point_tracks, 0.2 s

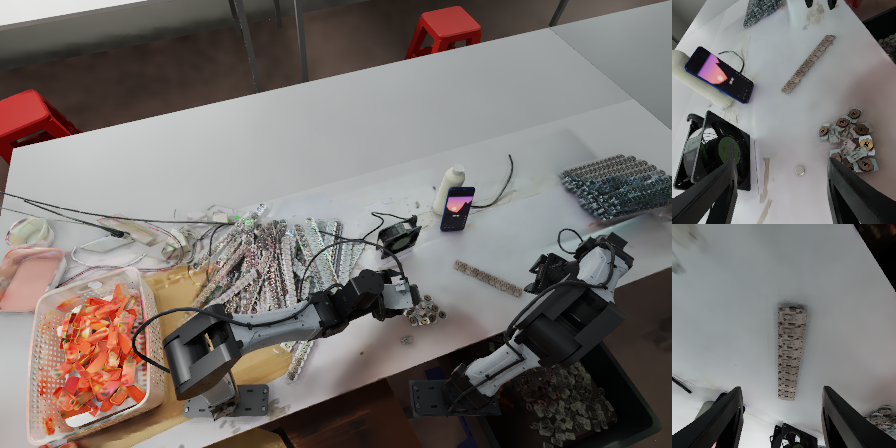R 519 150 931, -16 27 95, -44 84 -31, 53. L 159 151 853, 77 -15 62, 25 96 -9, 59. Camera 974, -1 -53 -85
0: (568.0, 274.5, 0.817)
1: (535.9, 268.4, 0.942)
2: (528.5, 293.1, 0.919)
10: (366.4, 300.1, 0.778)
11: (406.2, 302.2, 0.849)
12: (397.4, 270.3, 0.856)

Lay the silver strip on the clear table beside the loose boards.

done
